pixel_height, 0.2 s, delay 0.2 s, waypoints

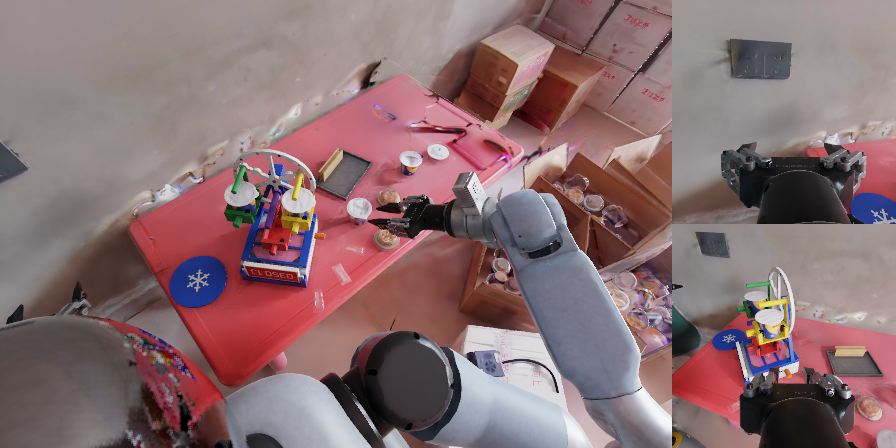R 88 621 433, -70 57 43, 52 -1 85, 36. L -563 663 274, -42 28 86, 89 -4 44, 104. Camera 883, 0 83 55, 100 0 0

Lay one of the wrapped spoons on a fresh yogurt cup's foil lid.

R371216255500500500501
